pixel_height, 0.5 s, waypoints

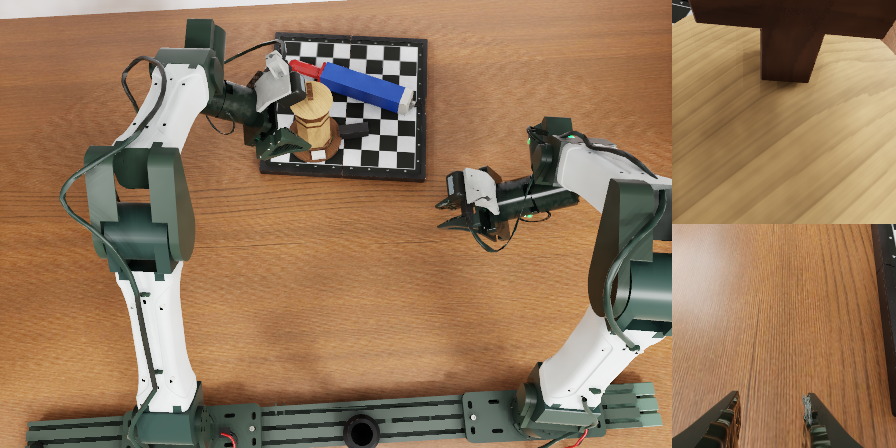R 158 828 300, -82 57 -3, -4 -2 100, 31. L -69 807 457, 81 58 5, 13 -9 -99, 93. Camera 895, -1 94 33, 100 1 0

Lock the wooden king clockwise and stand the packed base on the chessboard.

R445216067500500500501 L270103138512501497501
